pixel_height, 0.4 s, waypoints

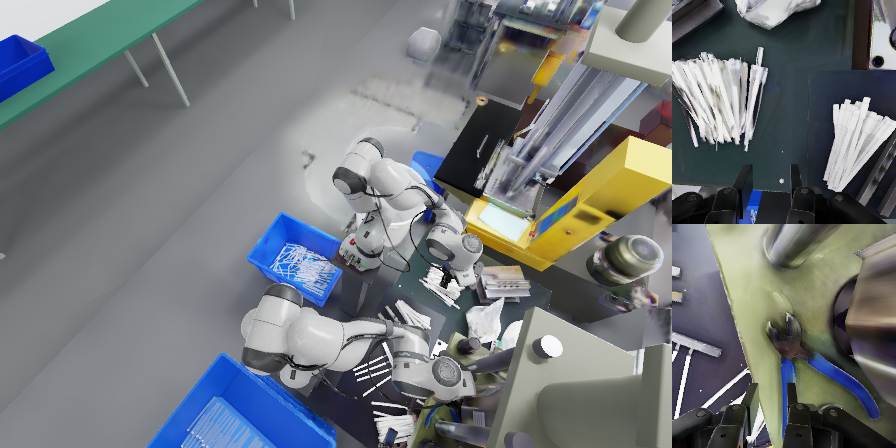R 341 1190 26, 20 97 -13, 68 -23 -70, 26. L 454 1266 452, 3 100 -1, -51 1 -86, 33. Camera 1555, 0 87 50, 100 0 0

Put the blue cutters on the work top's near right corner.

R439400359495505504501 L444281290500500500499
